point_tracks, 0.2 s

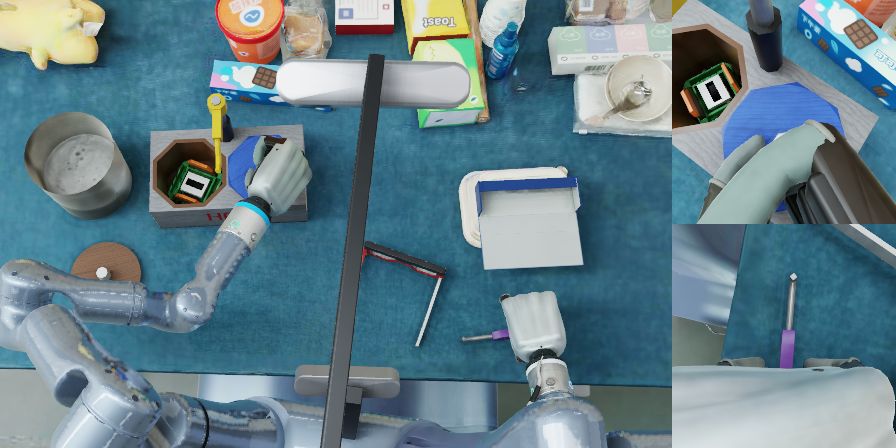R 287 176 1339, -16 35 92, -20 -93 32, 39, tips -16 98 121, -28 132 136, -31 81 85, -49 78 81, -63 79 64. L -114 -93 1336, -29 -9 95, 79 -58 18, 36, tips 17 96 121, 36 128 136, 29 80 71, 47 78 67, 63 84 55. Camera 1356, 0 -30 -95
0: (544.3, 315.2, 1.228)
1: (519.9, 351.7, 1.329)
2: (510.1, 316.2, 1.348)
3: (-0.016, 0.098, 0.121)
4: (-0.028, 0.132, 0.136)
5: (-0.031, 0.081, 0.085)
6: (-0.049, 0.078, 0.081)
7: (-0.063, 0.079, 0.064)
10: (281.4, 167.7, 1.222)
11: (278.5, 155.7, 1.341)
12: (250.2, 175.8, 1.331)
13: (0.017, 0.096, 0.121)
14: (0.036, 0.128, 0.136)
15: (0.029, 0.080, 0.071)
16: (0.047, 0.078, 0.067)
17: (0.063, 0.084, 0.055)

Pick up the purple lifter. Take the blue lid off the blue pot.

0: (544.4, 315.1, 1.228)
1: (516.7, 339.7, 1.336)
2: (513.3, 327.6, 1.342)
3: (-0.012, 0.105, 0.109)
4: (-0.027, 0.119, 0.132)
10: (281.4, 168.6, 1.222)
11: (270.0, 163.0, 1.339)
12: (259.9, 170.2, 1.335)
13: (0.015, 0.100, 0.114)
14: (0.035, 0.119, 0.133)
